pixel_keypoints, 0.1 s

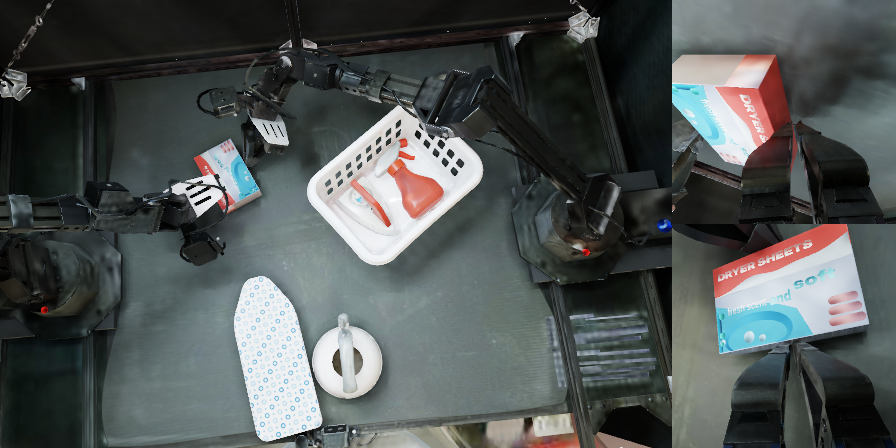R -169 -122 1052, -46 68 57, -36 -73 58, 0. L -251 -67 1043, 16 -21 96, -88 41 24, 0. Camera 1018, -1 -24 -97

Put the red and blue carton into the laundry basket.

R434337499412417499409407499 L345464508368451507376445508
